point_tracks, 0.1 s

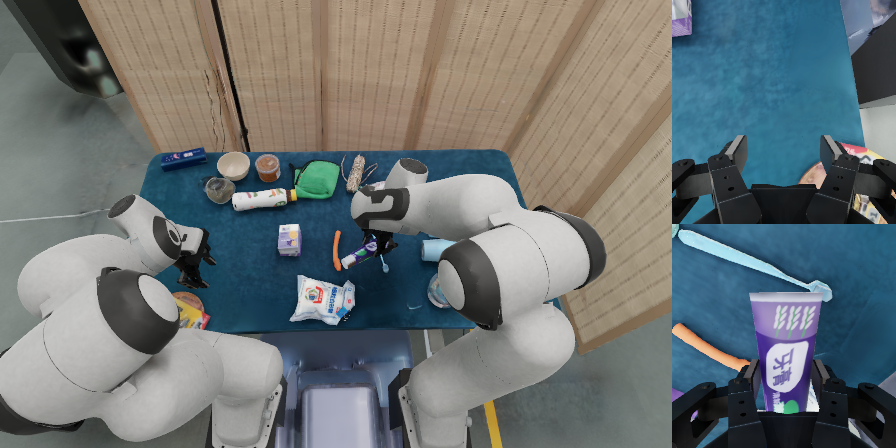R 107 67 1134, -23 62 75, 56 71 -42, 41. L -361 138 1067, 29 54 79, -10 84 -54, 60. Camera 1128, 2 -52 -85
0: (384.9, 221.2, 1.044)
1: (365.8, 239.0, 1.147)
2: (378.1, 254.1, 1.121)
10: (181.4, 252.6, 0.972)
11: (203.5, 286.3, 1.045)
12: (211.6, 260.5, 1.088)

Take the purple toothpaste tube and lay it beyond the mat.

0: (377.7, 217.8, 1.046)
1: (363.1, 240.5, 1.141)
2: (367.3, 245.9, 1.131)
10: (192.3, 248.1, 0.974)
11: (216.0, 280.6, 1.049)
12: (221.4, 254.7, 1.091)
